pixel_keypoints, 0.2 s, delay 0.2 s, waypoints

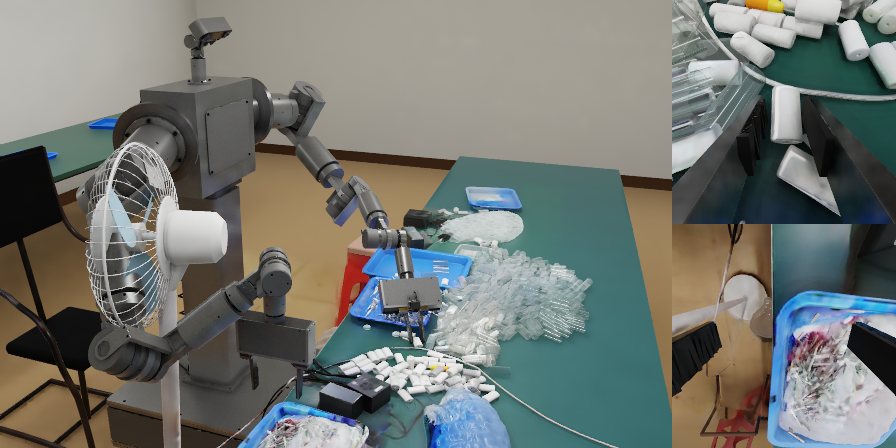R -129 356 1408, -1 94 34, 95 11 -29, 96. L 218 306 1736, 10 88 -46, -99 5 -13, 26. Camera 900, 0 -94 -34

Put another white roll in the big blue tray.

R440671500418736499465750501 L573608499575671500586670499
